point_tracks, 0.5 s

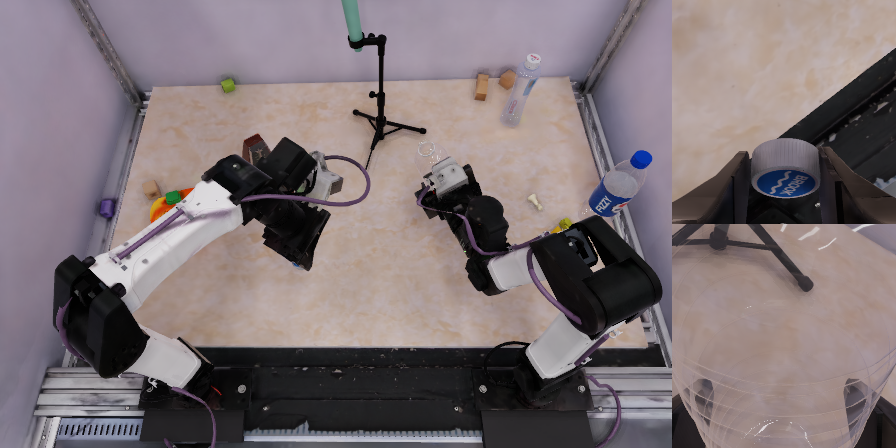R 208 -93 983, -31 -78 54, 86 -48 -19, 60. L -60 59 864, 38 37 85, 77 39 -51, 29. Camera 952, -4 -48 -87
0: (466.1, 224.6, 0.919)
1: (421.4, 187.7, 0.991)
2: (456.9, 168.2, 0.975)
10: (268.9, 233.6, 0.762)
11: (312.5, 263.3, 0.852)
12: (292.2, 251.4, 0.877)

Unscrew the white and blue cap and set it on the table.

0: (469.3, 211.7, 0.952)
1: (436.7, 169.1, 1.016)
2: (454.6, 163.3, 1.016)
10: (277.8, 247.2, 0.821)
11: (296.7, 277.2, 0.921)
12: (290.0, 270.4, 0.930)
